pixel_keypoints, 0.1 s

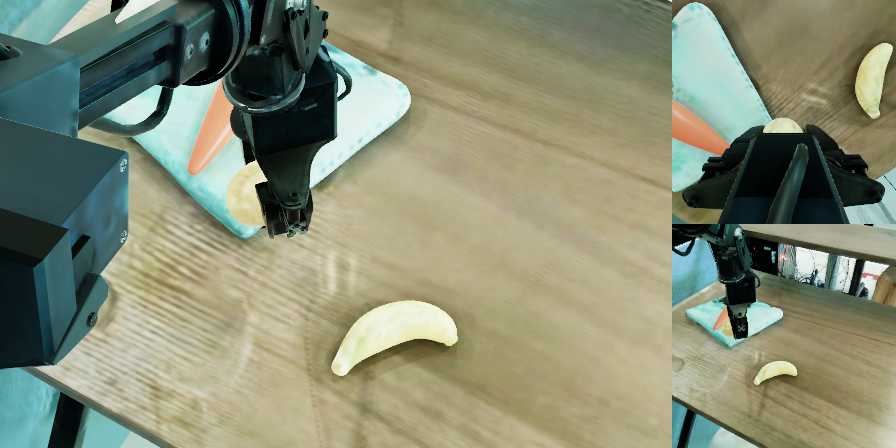R -36 -20 641, 0 54 84, 30 80 -52, 35. Camera 575, 0 -55 -83

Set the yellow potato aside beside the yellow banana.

R542233513535423497539464525
